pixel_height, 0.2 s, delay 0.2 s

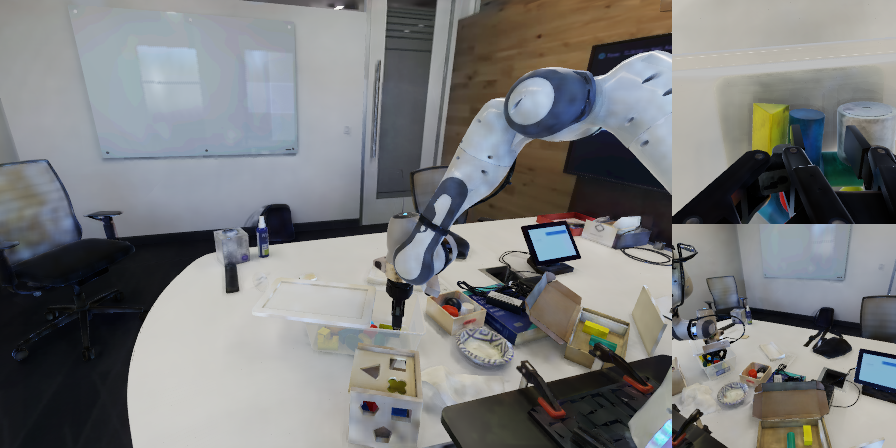R 189 610 787, 3 100 -2, -23 -2 -97, 35. Camera 670, 1 35 94, 100 -2 0

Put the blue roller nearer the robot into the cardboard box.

R393333033502499503499
